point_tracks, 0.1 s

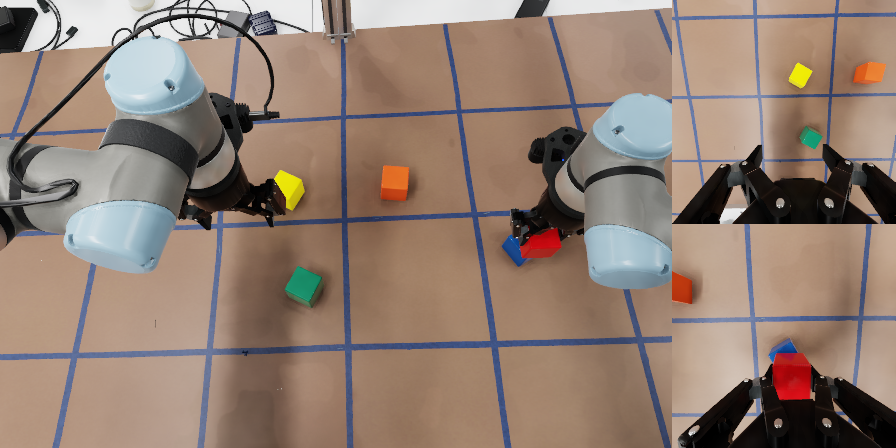R 336 23 770, 6 40 91, 100 -4 -5, 50. L -140 -1 686, 7 41 91, 100 -5 -5, 88. Camera 811, -6 -40 -91
0: (566.8, 206.2, 0.660)
1: (516.9, 238.5, 0.772)
2: (559.8, 236.8, 0.768)
10: (217.2, 184.0, 0.577)
11: (277.8, 221.7, 0.683)
12: (205.5, 225.1, 0.689)

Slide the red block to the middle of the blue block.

0: (567.8, 203.5, 0.654)
1: (529.9, 236.0, 0.765)
2: (548.1, 235.3, 0.763)
10: (217.3, 184.0, 0.577)
11: (277.8, 221.7, 0.683)
12: (205.6, 225.0, 0.689)
